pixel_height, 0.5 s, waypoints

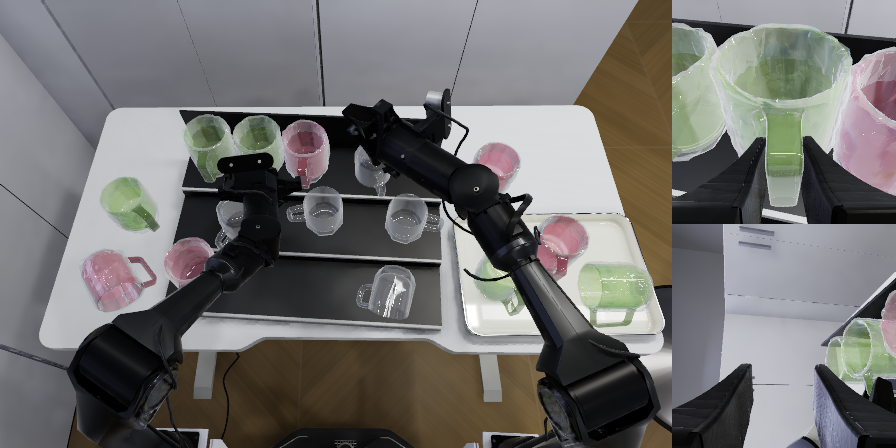R 18 538 455, -68 19 71, 22 97 -5, 33. L -159 712 491, -14 43 89, 99 2 15, 18. Camera 881, -2 89 46, 100 2 0

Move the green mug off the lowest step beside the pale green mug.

R355122341500500500499 L261169157501498497482
